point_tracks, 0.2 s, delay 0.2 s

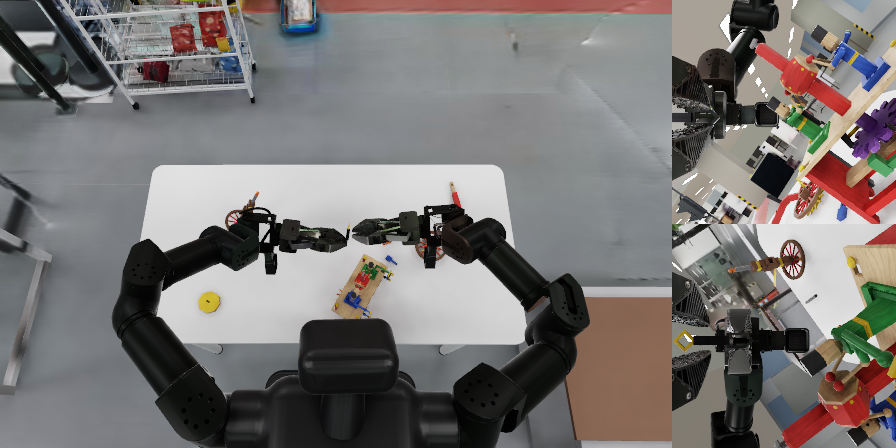R 52 23 1175, -99 9 14, -6 55 -83, 22. L 17 46 1190, 99 11 2, 4 -55 84, 14. Camera 1346, -1 -37 -93
0: (401.7, 228.5, 1.159)
1: (356.1, 228.2, 1.193)
2: (355.7, 237.3, 1.157)
10: (297.5, 236.5, 1.188)
11: (342.5, 237.6, 1.205)
12: (342.1, 245.1, 1.176)

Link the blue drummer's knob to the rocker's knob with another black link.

0: (397.1, 229.3, 1.160)
1: (351.6, 228.9, 1.194)
2: (351.1, 238.1, 1.158)
10: (297.5, 236.5, 1.188)
11: (342.4, 239.2, 1.199)
12: (342.2, 243.6, 1.182)
